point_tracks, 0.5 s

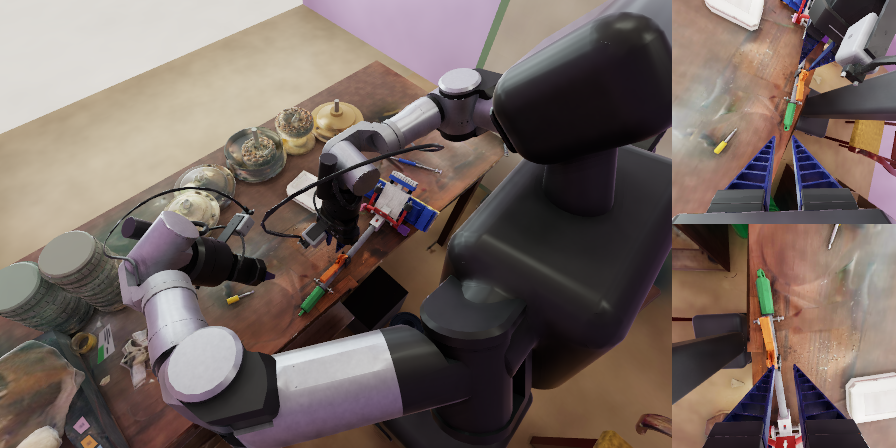R -8 59 909, -16 68 72, -71 -59 39, 29. L -155 114 787, 47 20 86, 86 12 -50, 26. Camera 910, 0 -53 -85
0: (340.6, 214.9, 0.823)
1: (339.5, 252.4, 0.900)
2: (326.3, 241.0, 0.919)
10: (228.9, 269.8, 0.683)
11: (275.5, 276.3, 0.775)
12: (260.1, 272.4, 0.798)

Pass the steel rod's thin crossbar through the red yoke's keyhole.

0: (348.8, 189.9, 0.844)
1: (344.8, 228.9, 0.920)
2: (333.8, 216.8, 0.942)
10: (229.1, 269.7, 0.683)
11: (275.7, 276.3, 0.775)
12: (260.0, 272.3, 0.798)
